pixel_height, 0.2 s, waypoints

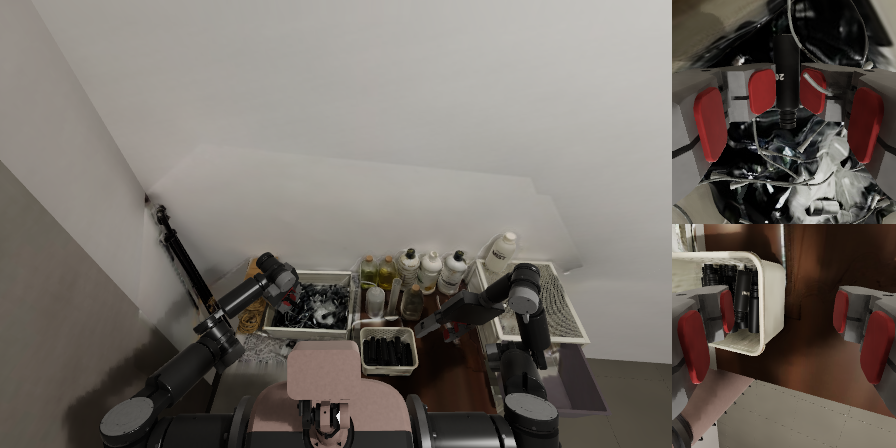R 307 1070 484, -37 93 5, 93 37 -1, 96. L -214 1210 692, 5 98 21, 64 -19 74, 17. Camera 1223, -2 73 69, 100 2 0

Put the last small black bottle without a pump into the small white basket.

R433334153500500500499 L291302015501500501499
